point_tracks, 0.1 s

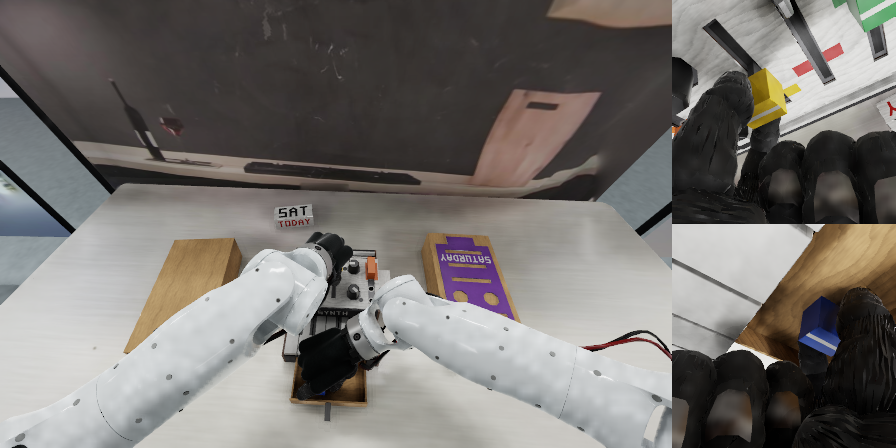R -26 308 526, 3 90 43, 100 0 -8, 25, tips -5 -123 183, -9 -166 183, -4 -125 121, 9 -128 111, 20 -126 100. L 2 109 584, 39 66 64, 0 -70 72, 15, tips 7 127 183, 0 161 181, 1 124 124, 13 124 111, 23 124 101. Camera 613, -1 -67 -74
0: (318.3, 341.1, 0.474)
1: (310.4, 385.8, 0.528)
2: (334.0, 386.9, 0.525)
3: (-0.005, -0.123, 0.183)
4: (-0.009, -0.166, 0.183)
5: (-0.004, -0.125, 0.121)
6: (0.009, -0.128, 0.111)
7: (0.020, -0.126, 0.100)
10: (311.7, 240.0, 0.507)
11: (337.1, 268.8, 0.597)
12: (337.1, 282.4, 0.572)
13: (0.007, 0.127, 0.183)
14: (0.000, 0.161, 0.181)
15: (0.001, 0.124, 0.124)
16: (0.013, 0.124, 0.111)
17: (0.023, 0.124, 0.101)

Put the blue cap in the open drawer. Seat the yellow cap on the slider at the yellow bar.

0: (318.2, 341.0, 0.474)
1: (309.3, 385.7, 0.528)
2: (335.1, 386.9, 0.524)
3: (-0.005, -0.124, 0.183)
4: (-0.009, -0.165, 0.183)
10: (312.4, 242.1, 0.511)
11: (337.6, 273.3, 0.595)
12: (337.6, 281.1, 0.581)
